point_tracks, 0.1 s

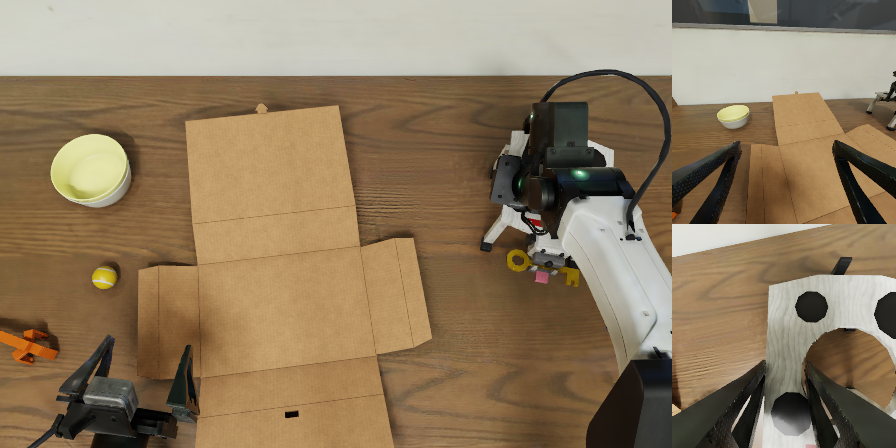R 271 -63 787, 10 -13 99, 98 19 -7, 39. L -222 149 625, 13 -89 44, 99 11 -7, 93. Camera 818, 0 -37 -93
0: (542.1, 186.8, 0.668)
1: (499.0, 178.2, 0.789)
2: (538.7, 185.4, 0.785)
10: (116.3, 461.1, 0.573)
11: (194.4, 356.7, 0.622)
12: (101.4, 344.7, 0.629)

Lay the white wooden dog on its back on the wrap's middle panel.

0: (550.2, 178.1, 0.642)
1: (517.0, 173.1, 0.761)
2: (531.0, 175.7, 0.760)
10: (110.0, 446.3, 0.561)
11: (196.8, 346.2, 0.608)
12: (108.7, 329.6, 0.629)
